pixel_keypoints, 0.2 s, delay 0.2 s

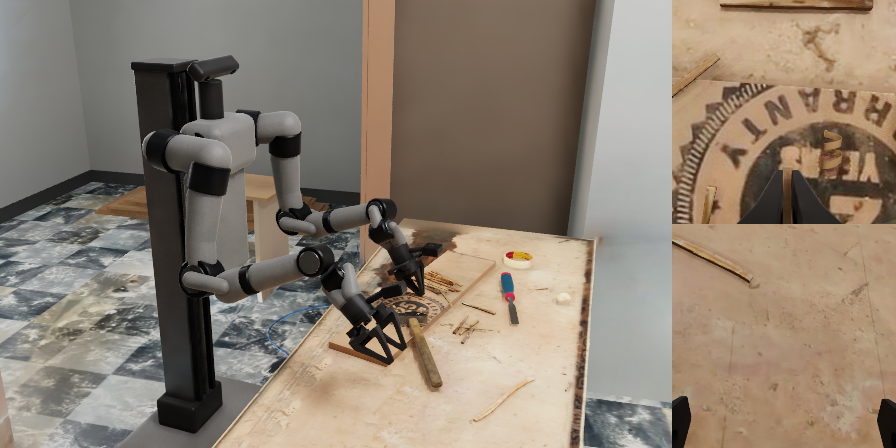R 117 254 1359, 66 73 -16, -36 13 -92, 89. L 218 175 1768, 46 89 6, -48 30 -82, 4. Base. Camera 835, 0 -94 -34

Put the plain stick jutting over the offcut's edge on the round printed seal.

R518622500 L562547500582610503584606499 B500500500
